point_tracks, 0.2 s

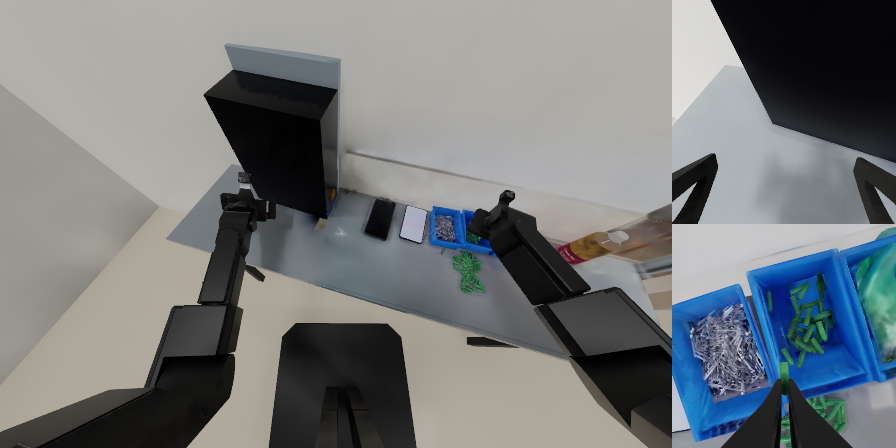R 446 17 635, 20 13 97, 87 44 -24, 5. L -258 -79 637, -13 -46 88, 98 6 17, 99. Base. Camera 655, 0 -51 -86
0: (499.4, 224.6, 0.519)
1: (473.1, 227.7, 0.638)
2: (481.3, 231.2, 0.632)
10: (244.0, 214.9, 0.532)
11: (273.9, 200.5, 0.647)
12: (234.4, 197.5, 0.627)
base: (0.000, 0.000, 0.000)

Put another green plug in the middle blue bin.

0: (507.0, 222.4, 0.540)
1: (479.1, 225.2, 0.660)
2: (485.2, 228.1, 0.656)
10: (244.0, 214.9, 0.532)
11: (273.9, 200.5, 0.647)
12: (234.4, 197.6, 0.627)
